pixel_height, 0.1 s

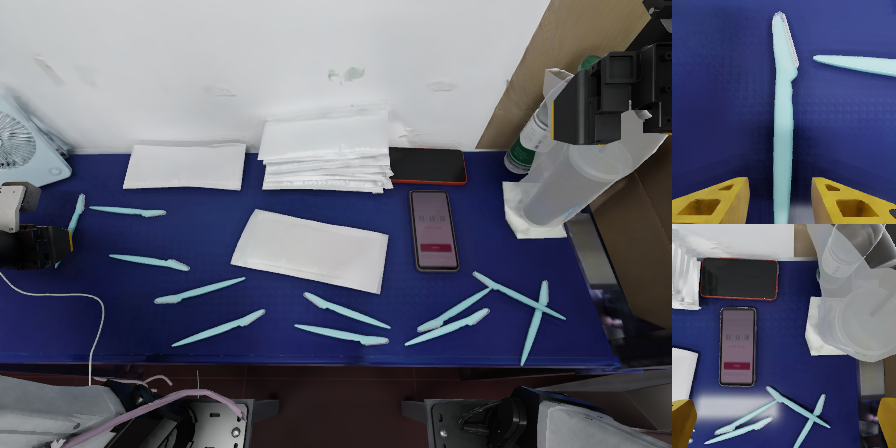R 271 242 230, -1 88 47, 100 0 1, 94. L -495 513 231, -2 84 54, 100 1 3, 30. Camera 541, -1 89 45, 100 1 0

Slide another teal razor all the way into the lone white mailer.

R619123300500500500500 L057240020502499501501
